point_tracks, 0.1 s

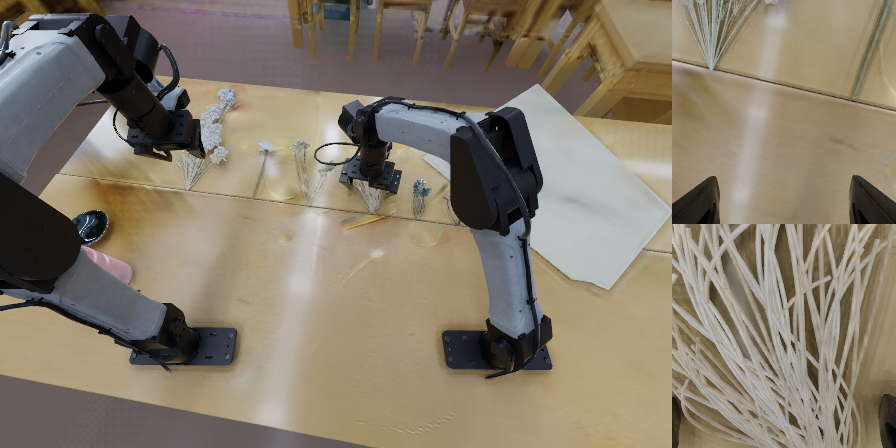R 88 -93 726, 5 42 91, 96 23 -16, 98. L -312 -144 561, -1 31 95, 100 -8 4, 66. Camera 617, -1 -46 -89
0: (372.3, 160.5, 0.618)
1: (347.8, 184.4, 0.736)
2: (391.0, 193.8, 0.717)
10: (146.3, 113.3, 0.447)
11: (205.3, 152.5, 0.563)
12: (163.1, 155.4, 0.560)

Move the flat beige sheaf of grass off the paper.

0: (372.4, 157.7, 0.610)
1: (347.5, 182.1, 0.728)
2: (391.3, 191.7, 0.710)
10: (146.2, 113.3, 0.447)
11: (205.3, 152.6, 0.562)
12: (162.8, 155.4, 0.559)
